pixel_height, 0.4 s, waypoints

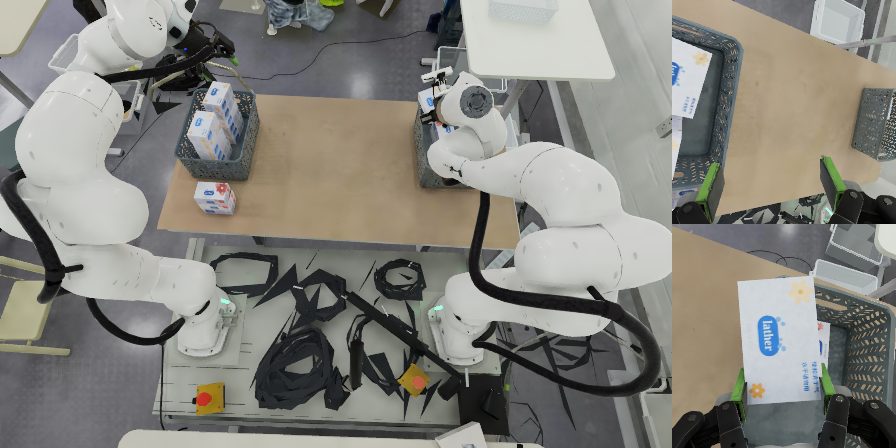R 312 850 761, 3 79 61, 94 -22 24, 55. L -311 716 795, 39 90 21, 89 -43 15, 81. Camera 1069, 0 91 42, 100 0 0

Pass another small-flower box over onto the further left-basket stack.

R413100327529470468460 L229067415519473472501
